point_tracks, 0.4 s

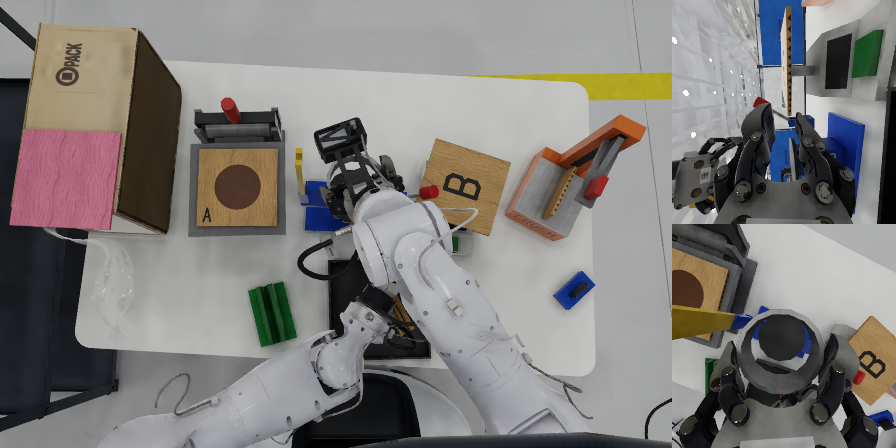R 29 -70 806, -20 -39 90, 94 -35 6, 102. L 140 27 864, 57 -79 22, -2 26 97, 26. Camera 983, 0 -17 -99
0: (374.4, 207.2, 0.698)
1: (318.3, 193.3, 0.802)
2: (389.2, 167.5, 0.809)
10: (379.5, 297.5, 0.837)
11: (415.3, 242.8, 0.886)
12: (420.1, 236.7, 0.842)

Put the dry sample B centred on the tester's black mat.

0: (374.4, 207.4, 0.698)
1: (330.1, 189.1, 0.803)
2: (377.5, 171.8, 0.808)
10: (390.9, 291.2, 0.853)
11: (428.4, 237.9, 0.896)
12: (433.6, 233.1, 0.850)
